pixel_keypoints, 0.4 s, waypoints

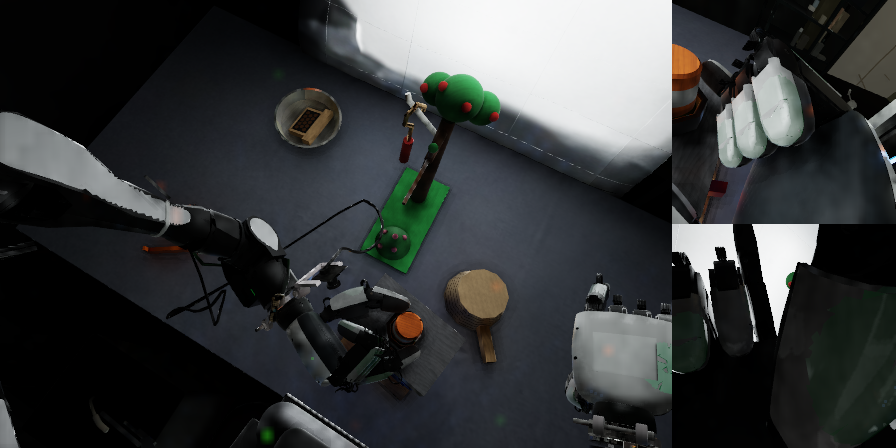R 317 135 530, 3 -12 99, -18 98 12, 90, tips 30 129 74, 31 13 82, 22 75 8, 38 73 -4, 53 71 -16. L 91 137 570, 93 -1 37, 16 91 -39, 43, tips 26 -107 80, 26 -39 83, 19 -74 16, 36 -73 4, 52 -73 -8. Camera 740, 0 -37 -93

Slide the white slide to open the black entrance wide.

R831736500771598499747732501t500498500i500501500 L452639399551650430531572442i500499500
